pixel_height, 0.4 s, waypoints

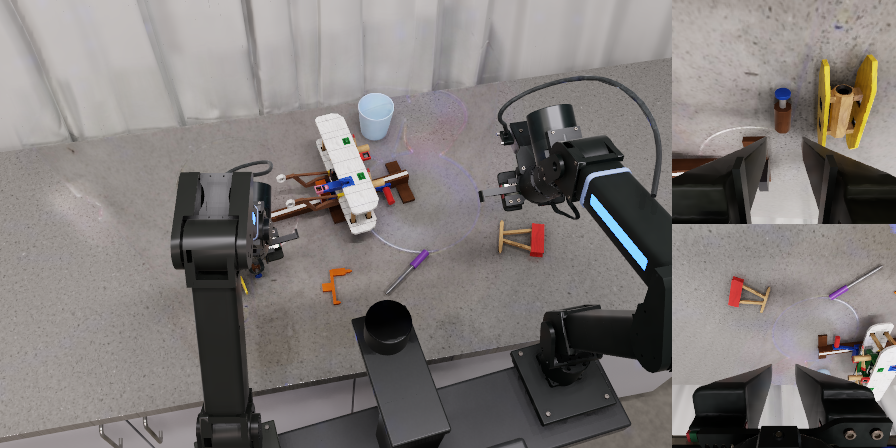R 294 891 600, -7 91 41, -98 0 -18, 24. L -158 1099 601, -11 94 33, -95 -1 -31, 29. Camera 1146, 0 85 52, 100 0 0

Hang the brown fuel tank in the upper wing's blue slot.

R517196254500500500499 L254259016499500498499
